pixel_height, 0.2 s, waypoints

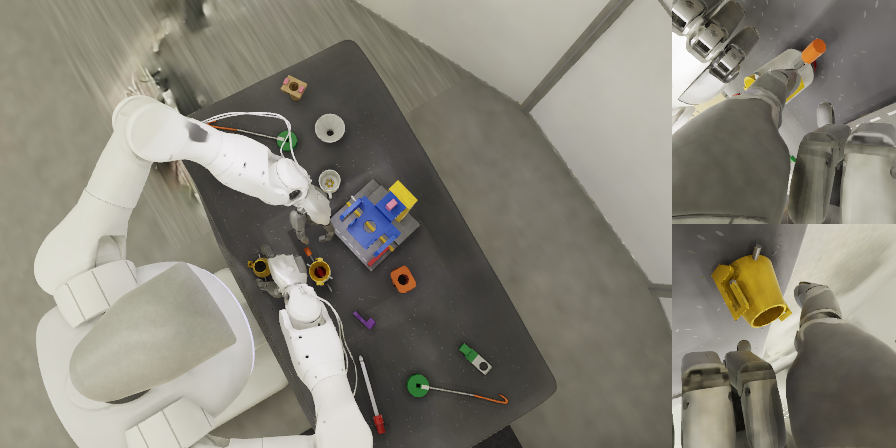R -198 1271 82, -50 86 9, -18 0 -98, 64, tips -56 -60 199, -54 -137 198, -23 -77 97, -4 -81 91, 15 -88 82. L -65 1240 157, -16 81 -56, 91 34 23, 31, tips -45 78 197, -43 116 196, -21 75 100, -1 76 94, 18 83 84. Camera 1322, 0 99 16, 100 0 0

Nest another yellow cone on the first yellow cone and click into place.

R264268047500500500499i500500500 L314239082500500500503t500501500i500500500
